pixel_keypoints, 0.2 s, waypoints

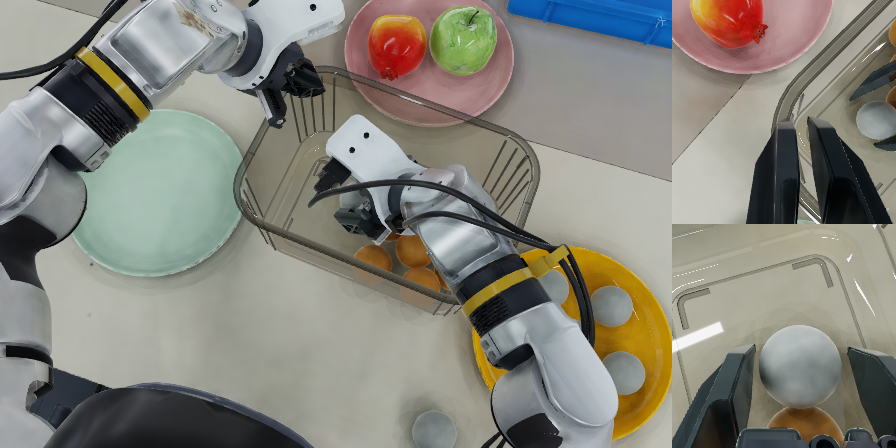R 23 -26 738, -44 -5 90, 66 -70 28, 52. L -17 -136 670, 56 10 82, 37 86 -35, 7. Camera 695, 0 -37 -93

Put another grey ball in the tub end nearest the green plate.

R596462459506497463554421467 L399231500487302502479277498
